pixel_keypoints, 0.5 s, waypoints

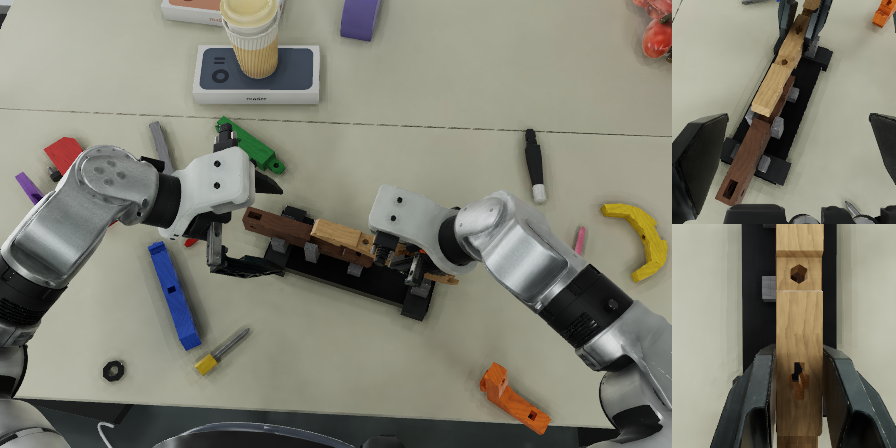R 72 37 658, -48 20 86, 32 -87 38, 20. L -61 4 575, 80 21 56, 5 91 -41, 81. Camera 683, 0 -41 -91

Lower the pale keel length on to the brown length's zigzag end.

R628529518557572519564540512 L325464499440576499439440500
